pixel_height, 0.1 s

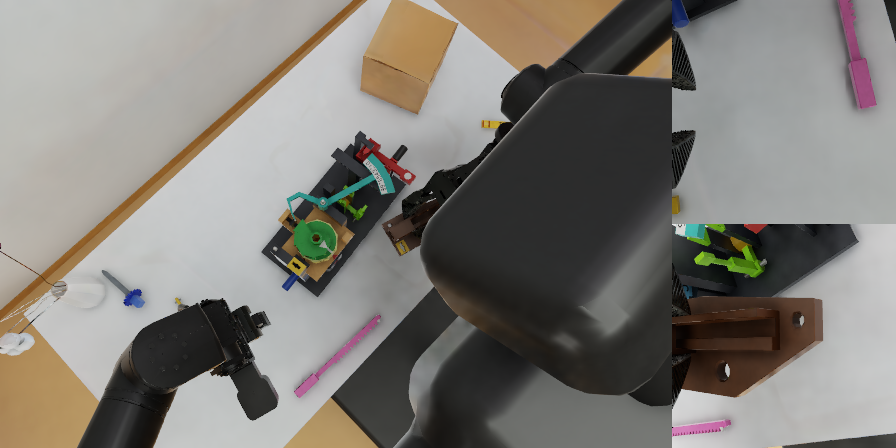R 141 875 176, -43 88 -22, 47 0 -88, 26. L -165 902 -20, -1 100 0, -87 0 -49, 31. Camera 1049, 0 98 20, 100 0 0

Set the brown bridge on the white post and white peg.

R386244211499485502481 L247329148500500500499
